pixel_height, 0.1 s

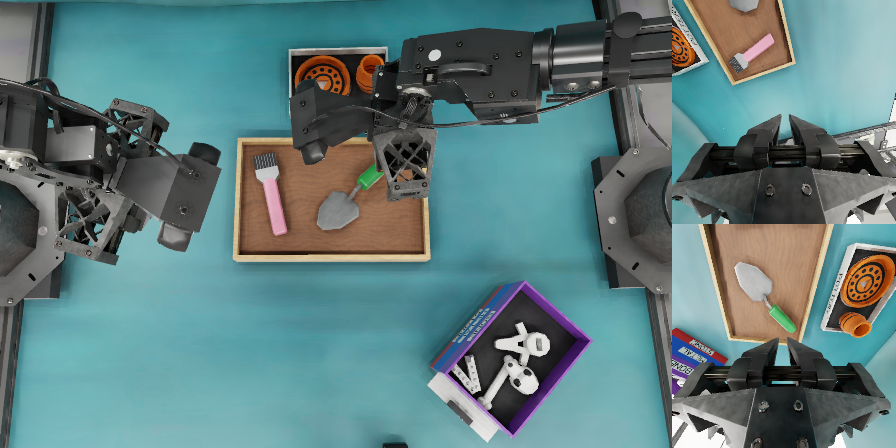R 73 580 208, 0 100 -1, -10 1 99, 13. L -209 510 128, 5 100 0, -28 1 -96, 12. Camera 673, 0 98 20, 100 0 0

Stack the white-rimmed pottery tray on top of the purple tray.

R379133093500505501499 L144209153500501505499
